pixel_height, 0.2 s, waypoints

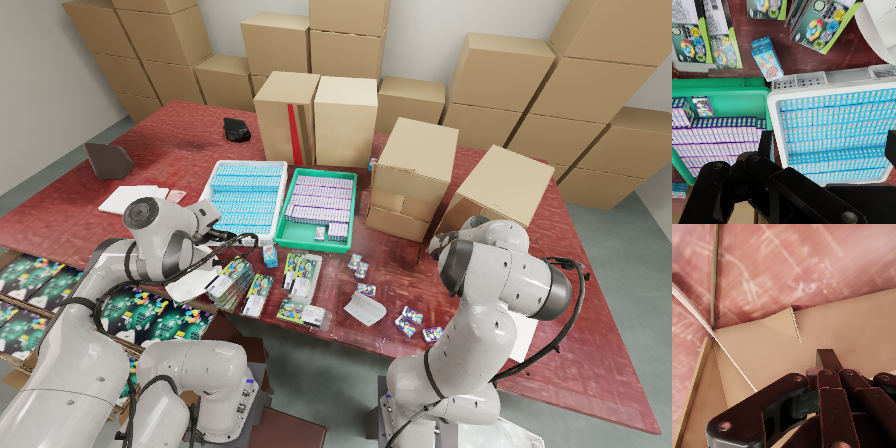R 555 955 616, 21 95 25, -59 -8 81, 0. L -363 684 499, 2 88 47, -99 -3 11, 88. Camera 1078, 2 77 64, 100 -2 0

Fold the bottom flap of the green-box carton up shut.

R457256121500502500499 L219238394500500500501
